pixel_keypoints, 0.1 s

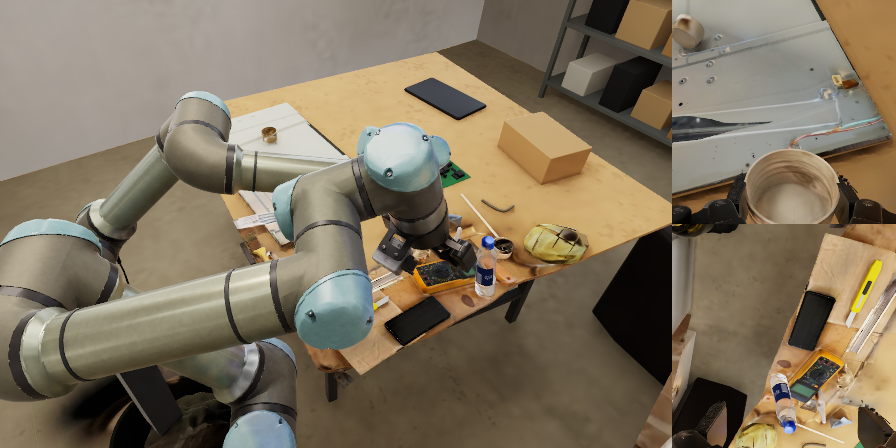R 161 48 767, 30 40 87, -76 -45 47, 88. L 110 -93 1296, -33 20 92, 92 -13 36, 58. Camera 993, 0 -72 -69

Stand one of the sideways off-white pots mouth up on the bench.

L558434502544450497532453507
